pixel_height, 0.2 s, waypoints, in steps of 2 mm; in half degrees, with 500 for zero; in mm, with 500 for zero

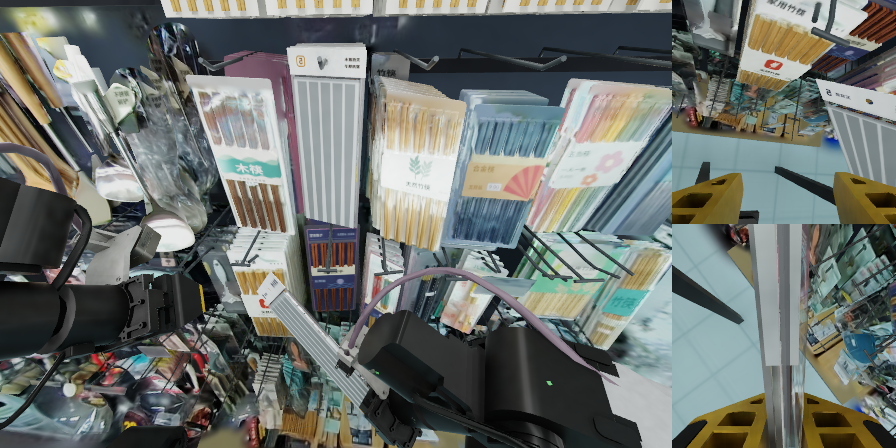R 52 436 152, -37 87 31, 61 -3 79, 9. L -211 297 205, 25 77 59, 92 -38 9, 46. Camera 1365, -1 61 79, 100 1 0

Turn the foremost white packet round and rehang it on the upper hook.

R361396465509521484491 L175309535495489496499
